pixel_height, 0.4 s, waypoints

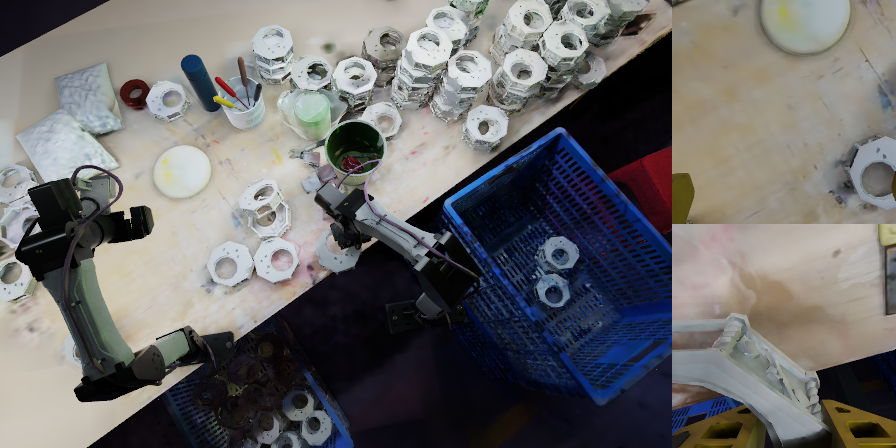R 41 1061 270, 3 100 -3, 95 -2 31, 25. L -463 831 254, -8 89 46, 99 1 15, 94. Camera 1133, 0 96 28, 100 0 0

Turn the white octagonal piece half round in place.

R356250060502598500495
